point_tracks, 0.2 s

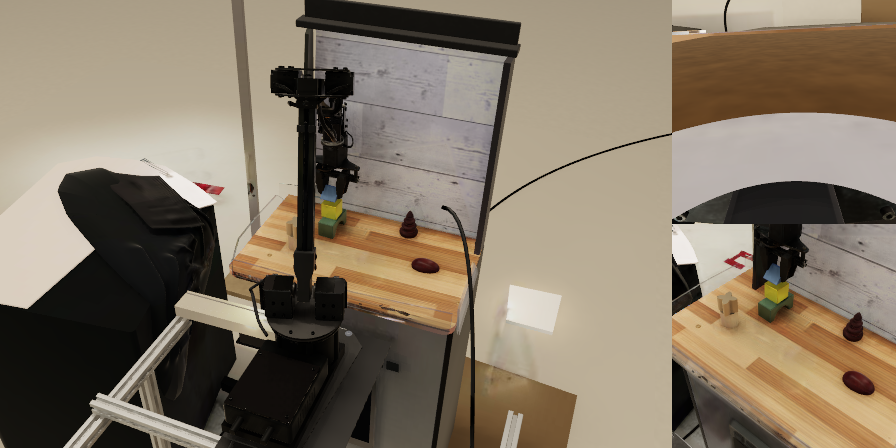R -7 -63 1190, 0 81 59, 91 25 -33, 28. Camera 723, 0 -81 -58
0: (332.1, 128.5, 1.120)
1: (319.9, 185.5, 1.198)
2: (344.5, 191.6, 1.182)

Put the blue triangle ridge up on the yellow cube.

0: (331.6, 130.9, 1.122)
1: (322.1, 188.7, 1.198)
2: (341.1, 193.4, 1.186)
